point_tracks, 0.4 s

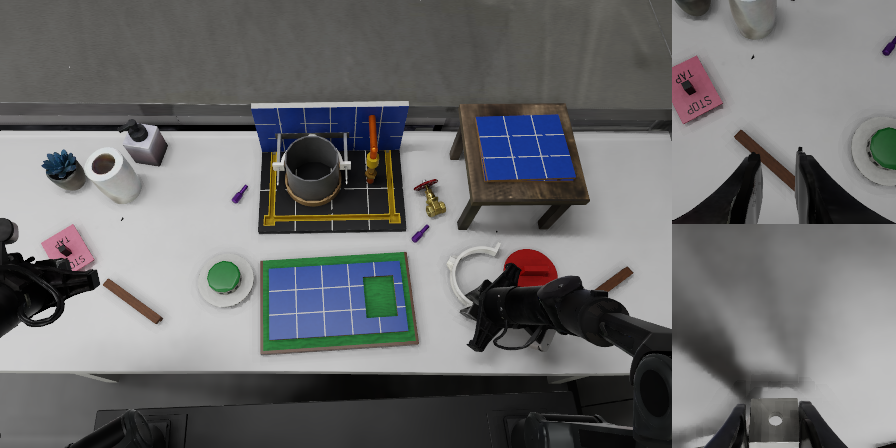R 236 147 839, -33 18 93, -53 77 -34, 22. L -356 56 598, -9 -21 97, 99 -12 6, 17. Camera 849, 0 -42 -91
0: (516.3, 305.4, 0.728)
1: (475.0, 297.4, 0.846)
2: (464.8, 317.0, 0.831)
10: (-5.6, 304.1, 0.481)
11: (67.9, 266.4, 0.599)
12: (37.6, 270.2, 0.597)

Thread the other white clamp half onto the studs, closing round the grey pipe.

0: (531.5, 314.6, 0.679)
1: (477.1, 311.0, 0.789)
2: (474.1, 322.4, 0.782)
10: (-2.0, 280.5, 0.474)
11: (82.5, 249.0, 0.593)
12: (36.3, 250.8, 0.590)
